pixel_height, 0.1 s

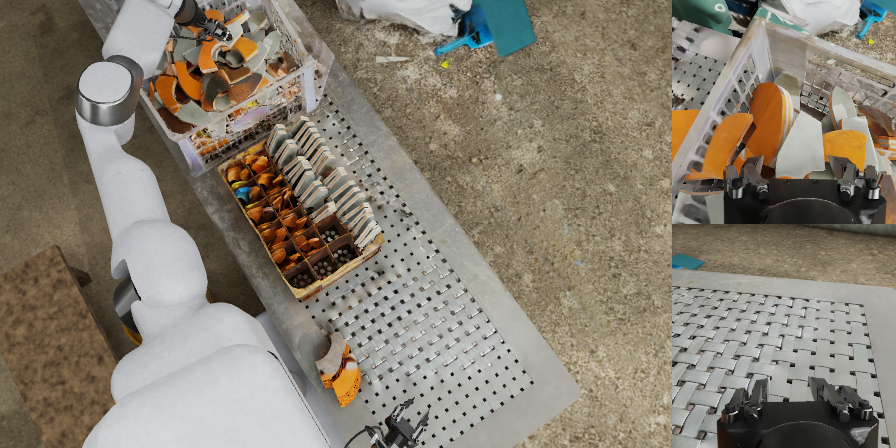R 215 1398 -86, 57 61 55, 70 -1 -72, 43. L -308 1197 864, 24 91 34, 82 0 -57, 73. Camera 1482, 0 96 27, 100 0 0

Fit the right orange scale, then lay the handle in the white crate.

R421405083500500500501 L215028316502501498501
